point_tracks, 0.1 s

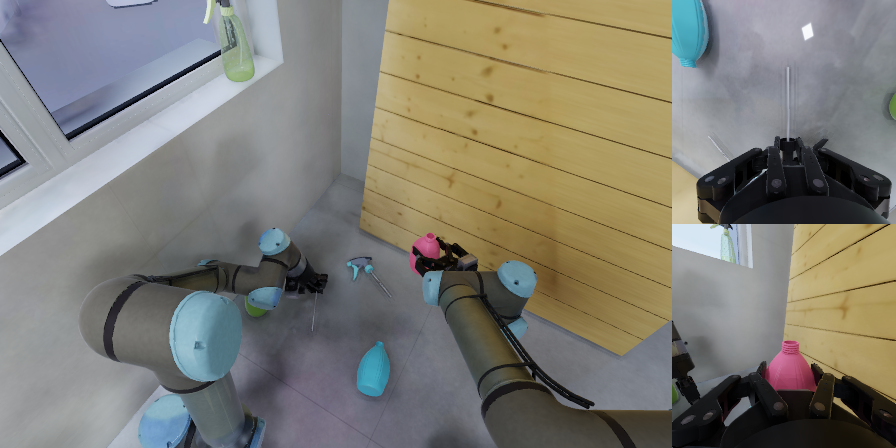R 253 61 1019, -45 -58 68, 89 -35 29, 73. L -64 209 1167, 31 53 79, -94 5 34, 28. Camera 1083, 0 -65 -76
0: (454.7, 274.3, 0.938)
1: (412.3, 251.6, 1.006)
2: (439.5, 239.6, 1.033)
10: (301.8, 273.0, 1.072)
11: (309.3, 288.7, 1.175)
12: (323.0, 288.9, 1.159)

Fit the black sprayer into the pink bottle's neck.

0: (454.7, 274.3, 0.938)
1: (418.2, 249.0, 1.011)
2: (433.9, 242.1, 1.027)
10: (303.1, 270.6, 1.070)
11: (315.1, 285.7, 1.169)
12: (320.8, 285.8, 1.162)
